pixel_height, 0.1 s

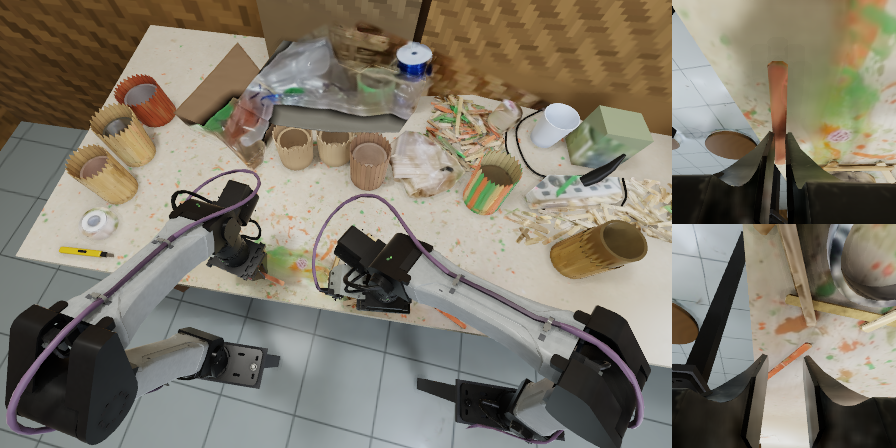R 129 683 121, 2 100 -1, 8 1 100, 29. L -169 696 180, -1 100 -1, 40 1 92, 9. Camera 747, 0 92 39, 100 0 0

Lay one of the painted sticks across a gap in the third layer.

R409300063501518501501 L280273065501509498491
